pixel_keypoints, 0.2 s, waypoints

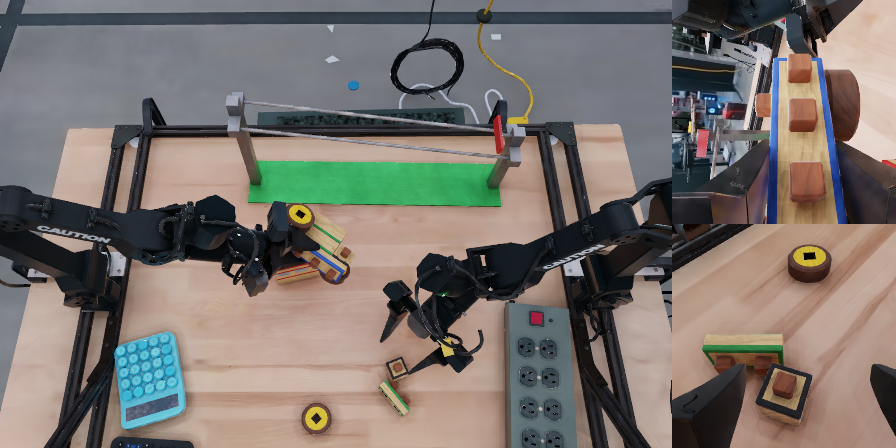R 109 219 944, -60 72 35, -64 -69 34, 67. L -45 46 905, 92 11 37, -36 59 72, 31. Camera 1023, -1 -41 -91

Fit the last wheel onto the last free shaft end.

R598640492571740495535678497 L401531500471546488475537513
